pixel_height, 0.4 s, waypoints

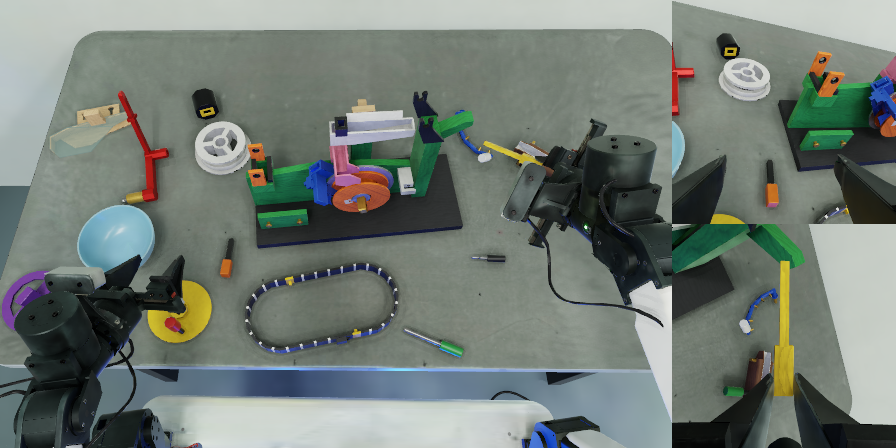R 273 582 360, -7 62 78, 32 -73 61, 12. L -259 649 246, 25 43 87, 95 -29 -13, 69. Camera 851, -1 90 43, 100 1 0

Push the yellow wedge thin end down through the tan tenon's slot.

R520125309508467455488 L157263202500500500501
